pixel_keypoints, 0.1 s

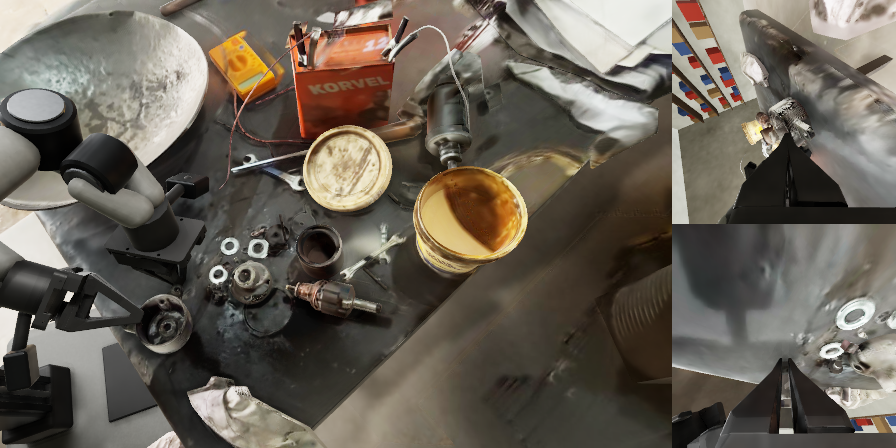R -215 72 588, 2 67 74, 97 16 -17, 8. L -252 113 540, 88 35 33, -37 4 93, 0. Camera 558, -8 -42 -90

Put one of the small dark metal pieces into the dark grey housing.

R308477490331568491344572493 L192593500299635505298638505
